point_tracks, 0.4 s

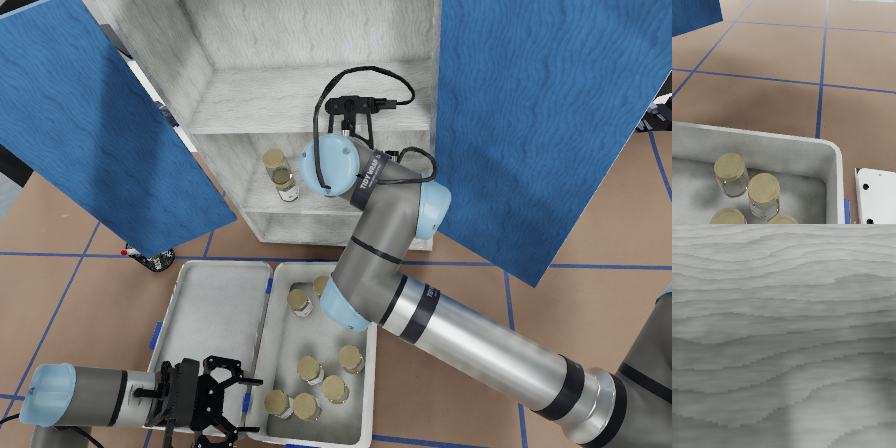R 61 -132 790, 23 -19 95, 97 4 -23, 47. L -136 311 684, 82 29 50, 2 85 -53, 71. Camera 923, -18 -52 -84
0: (355.7, 159.5, 0.676)
1: (350.2, 157.5, 0.798)
2: (383.9, 157.5, 0.783)
10: (186.4, 400.9, 0.624)
11: (254.6, 435.7, 0.659)
12: (258.9, 377.6, 0.708)

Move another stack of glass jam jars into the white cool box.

0: (360.8, 205.4, 0.631)
1: (360.6, 196.7, 0.749)
2: (375.0, 195.8, 0.744)
10: (204.3, 378.1, 0.630)
11: (275.5, 403.0, 0.673)
12: (269.7, 349.5, 0.723)
